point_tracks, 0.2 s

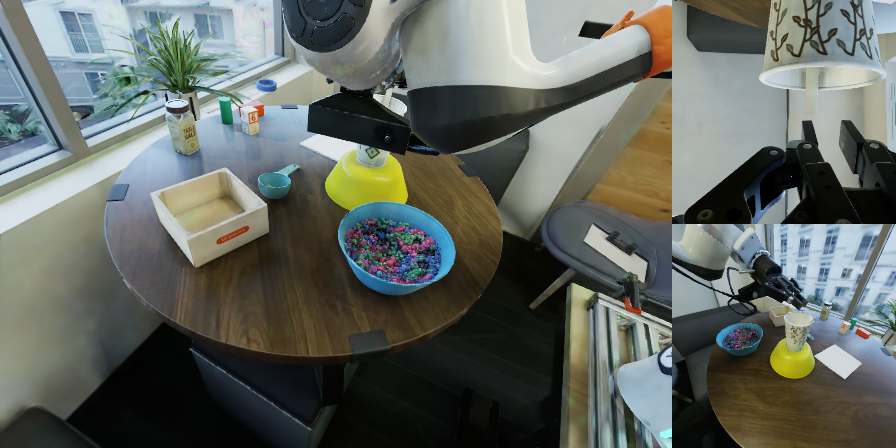R 80 -240 538, 26 -25 93, -94 -29 18, 24. Camera 396, 10 -74 -67
0: (373.3, 64.0, 0.426)
1: (397.2, 82.1, 0.534)
2: (371.3, 76.4, 0.542)

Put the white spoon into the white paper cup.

0: (374.8, 20.5, 0.365)
1: (402.8, 50.5, 0.472)
2: (374.1, 44.8, 0.480)
